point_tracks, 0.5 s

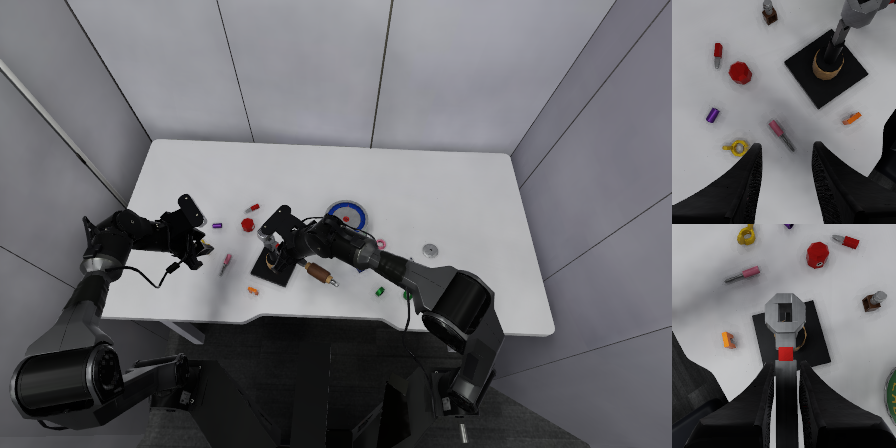R -120 61 852, -46 19 86, 56 -69 45, 14. L -303 44 829, 31 15 94, 58 75 -32, 32. Camera 936, 2 -49 -87
0: (304.7, 242.6, 0.748)
1: (280.3, 255.4, 0.844)
2: (289.2, 244.9, 0.859)
10: (163.6, 237.1, 0.716)
11: (208.8, 252.1, 0.820)
12: (198.2, 234.8, 0.837)

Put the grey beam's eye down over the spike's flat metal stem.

0: (303.8, 241.4, 0.751)
1: (281.0, 251.2, 0.850)
2: (286.2, 244.9, 0.859)
10: (147.9, 252.8, 0.721)
11: (197.3, 253.3, 0.829)
12: (180.4, 242.7, 0.842)
